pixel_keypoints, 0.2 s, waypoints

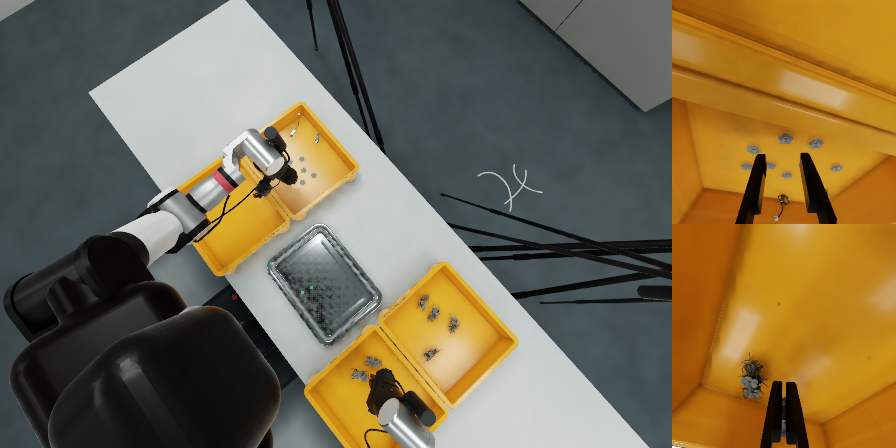R 118 488 895, 0 18 98, -33 93 -17, 3. L -180 -165 1016, -4 26 96, -86 -50 10, 32. Camera 1019, 0 -18 -98

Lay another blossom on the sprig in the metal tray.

R543758503539731501537738503 L445407500443424500457437499
